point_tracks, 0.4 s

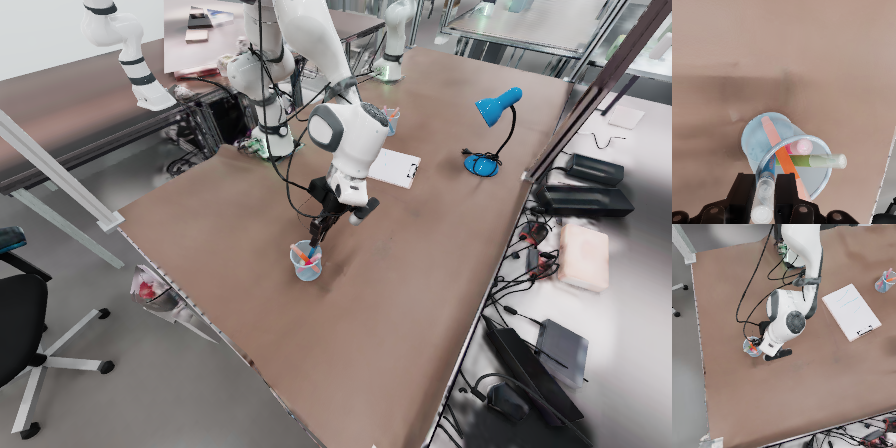R -51 43 703, -36 73 58, -47 39 -79, 15. Camera 699, 0 -62 -78
0: (332.8, 206.4, 0.634)
1: (321.1, 236.6, 0.717)
2: (314.5, 242.0, 0.690)

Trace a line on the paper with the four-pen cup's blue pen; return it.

0: (342.3, 179.6, 0.591)
1: (327.4, 216.2, 0.668)
2: (323.6, 218.9, 0.652)
